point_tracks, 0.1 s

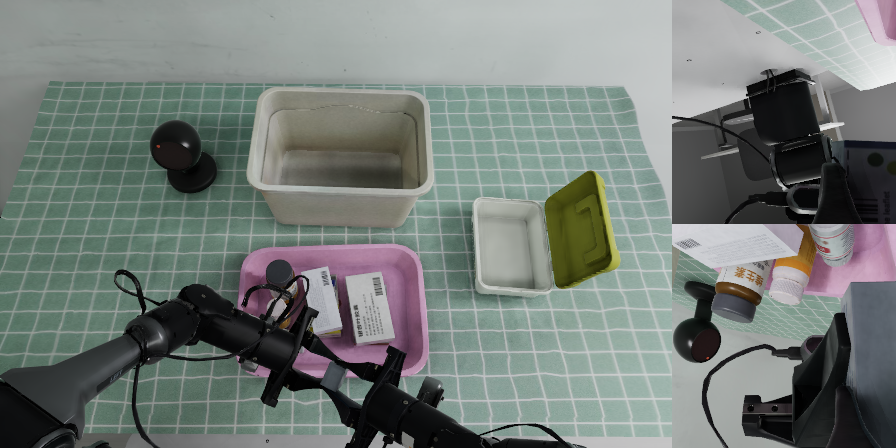R 4 216 679, -69 -21 69, -42 90 -14, 33. L -7 218 712, 83 45 32, 42 -89 17, 30. Camera 862, 0 -46 -89
0: (406.6, 420.0, 0.597)
1: (346.4, 360.3, 0.683)
2: (330.7, 395.8, 0.675)
10: (259.1, 341.6, 0.674)
11: (338.4, 356.3, 0.717)
12: (323.9, 388.6, 0.708)

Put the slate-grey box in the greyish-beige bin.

0: (406.6, 420.0, 0.597)
1: (345.5, 362.2, 0.682)
2: (331.6, 393.8, 0.676)
10: (259.1, 341.7, 0.674)
11: (341.9, 348.4, 0.719)
12: (320.2, 396.8, 0.706)
